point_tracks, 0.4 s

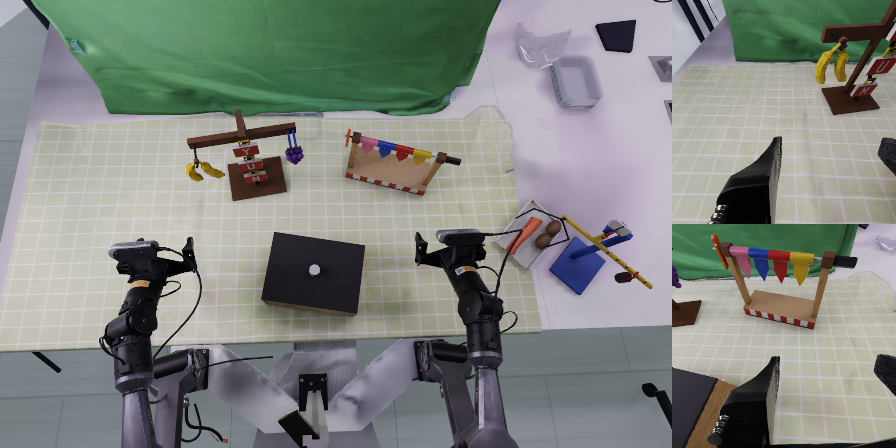R 238 29 909, -13 -56 82, 99 -6 11, 98. L -368 43 861, -6 -61 79, 100 -2 6, 96. Camera 1045, 6 -30 -95
0: (460.5, 271.0, 0.811)
1: (415.5, 238.1, 0.902)
2: (465.1, 235.0, 0.916)
10: (148.6, 284.5, 0.767)
11: (193.3, 243.3, 0.865)
12: (138.1, 244.6, 0.858)

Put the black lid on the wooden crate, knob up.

0: (466.3, 275.1, 0.808)
1: (423.6, 237.7, 0.898)
2: (474.9, 236.8, 0.906)
10: (148.6, 284.5, 0.767)
11: (193.6, 243.3, 0.865)
12: (137.9, 244.6, 0.858)
